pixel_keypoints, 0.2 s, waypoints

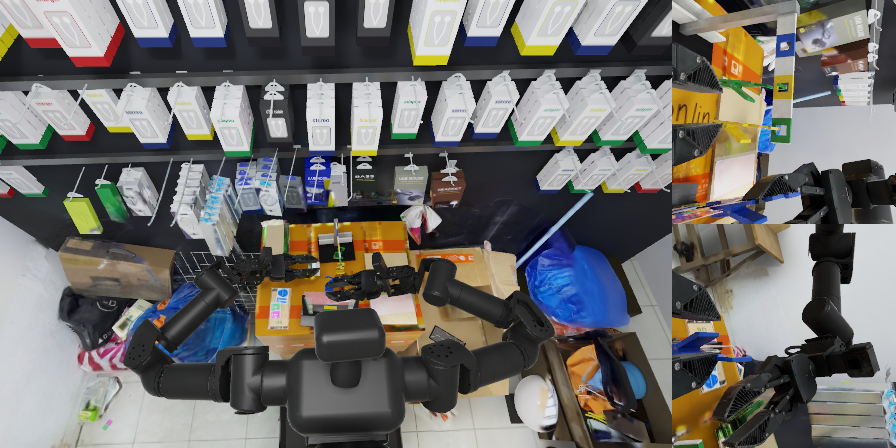R -18 204 1129, -95 18 25, 5 -72 69, 30. L -71 141 1209, 95 -3 32, 19 86 -47, 30. Camera 1275, 0 -48 -88

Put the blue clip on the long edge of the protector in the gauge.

R531588500494608497495584503 L444565500481574498478550502
